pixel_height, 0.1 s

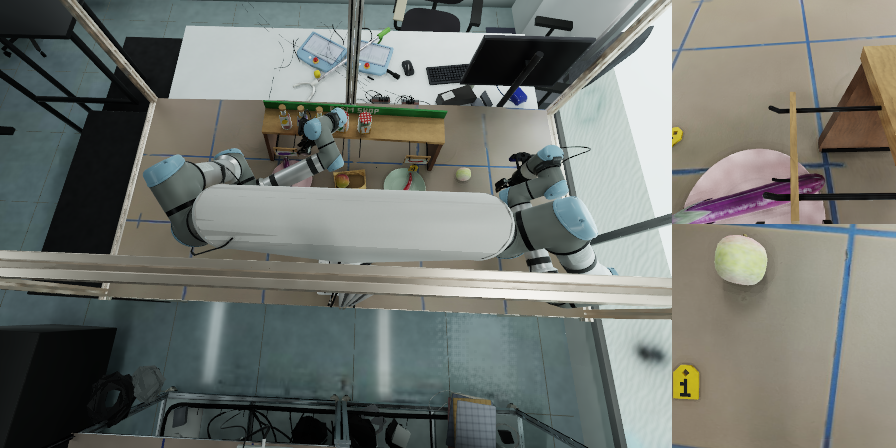R 788 1314 558, -4 100 -5, 100 4 6, 88. L -191 1306 779, -64 77 -2, 6 7 100, 41. Camera 1540, -1 96 29, 100 1 0

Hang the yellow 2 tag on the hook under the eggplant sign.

L300148244500500500521
